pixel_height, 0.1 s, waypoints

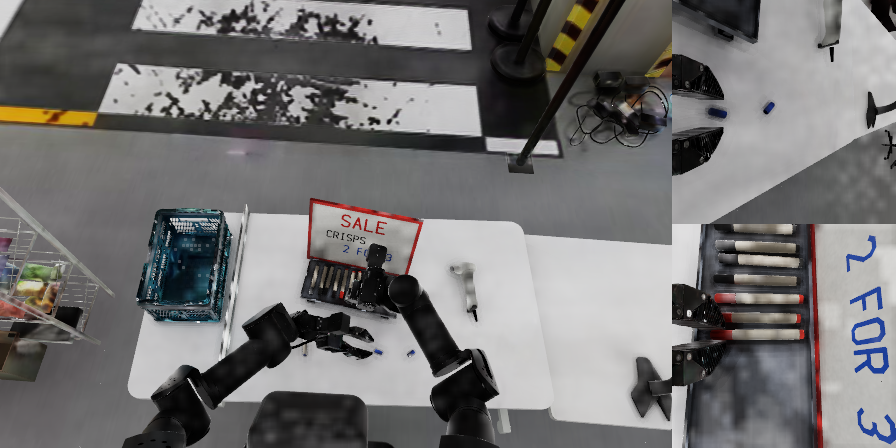R 78 1328 467, -13 97 20, 96 18 -21, 10. L 109 1328 330, 80 60 -10, -12 0 -99, 29. Camera 1380, 1 88 48, 100 -2 0

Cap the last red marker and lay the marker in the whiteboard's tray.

R355300053501500500514 L369347050500500500501
